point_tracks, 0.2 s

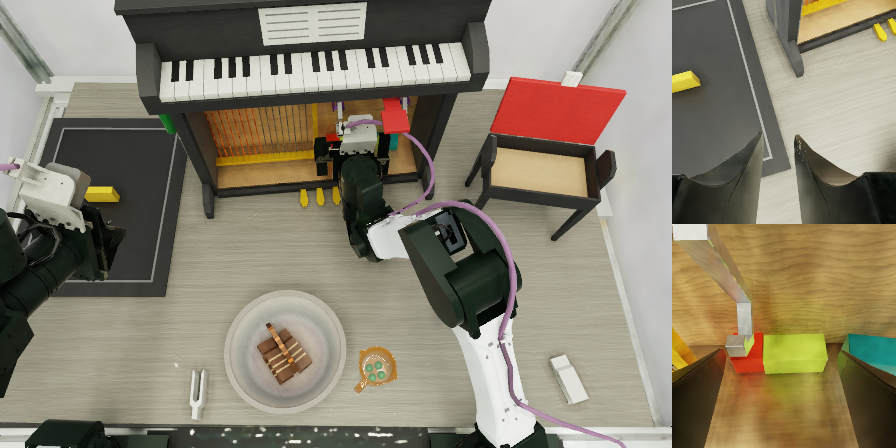R 23 -159 930, -9 -85 52, 100 -8 5, 87. L -315 8 660, 22 -57 79, 96 25 -9, 26. Camera 826, 2 -43 -90
0: (354.5, 193.1, 0.868)
1: (320.7, 145.5, 0.928)
2: (374.5, 141.6, 0.933)
10: (50.7, 287.8, 0.565)
11: (125.9, 233.7, 0.658)
12: (95.8, 225.5, 0.662)

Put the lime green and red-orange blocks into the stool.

0: (353.2, 189.2, 0.870)
1: (318.8, 142.3, 0.929)
2: (372.6, 138.3, 0.936)
10: (26.8, 294.4, 0.545)
11: (115.7, 243.8, 0.636)
12: (86.9, 231.6, 0.643)
